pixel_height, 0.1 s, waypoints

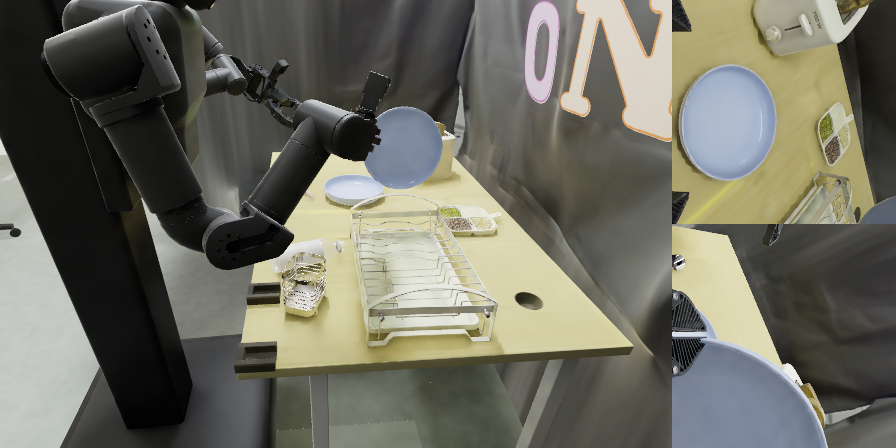R 75 308 979, 11 30 95, 93 30 -20, 5. L -108 390 1366, 75 57 -34, -41 -1 -91, 108. Camera 614, 0 50 87, 100 0 0

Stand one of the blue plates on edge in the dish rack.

R365144292500507513495
